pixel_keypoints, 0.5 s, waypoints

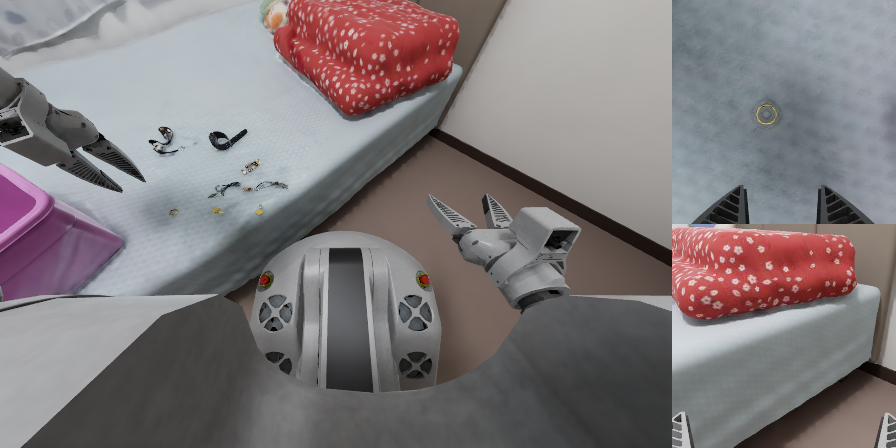R 283 -56 436, 0 -67 74, 100 -1 -1, 119. L -520 -106 469, -6 41 91, -78 55 -30, 44. Base. Head 0 62. Camera 482, 0 -46 -89

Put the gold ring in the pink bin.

L270409620305468588332449587 B500500500 E500499
